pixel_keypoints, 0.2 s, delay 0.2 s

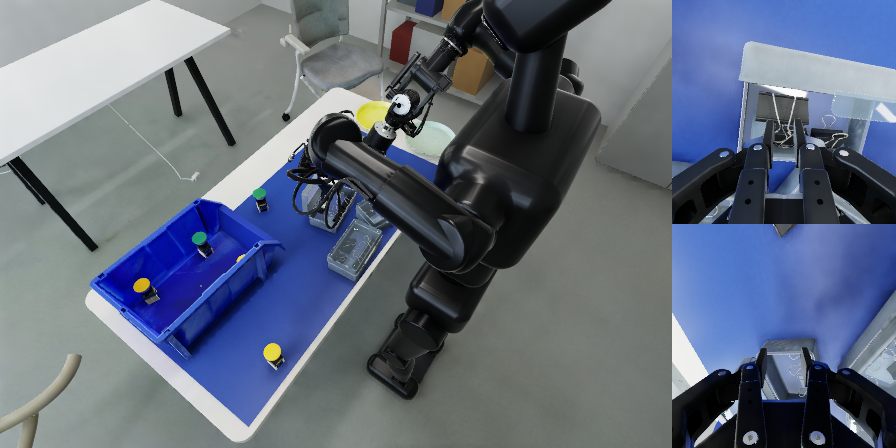R 76 -176 1195, -40 57 72, 71 69 -14, 38. L -29 -67 1119, -13 39 91, 27 -87 41, 20. Camera 957, 0 -60 -80

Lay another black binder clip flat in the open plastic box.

R548366515523403507536411523 L496436501492461498489473503
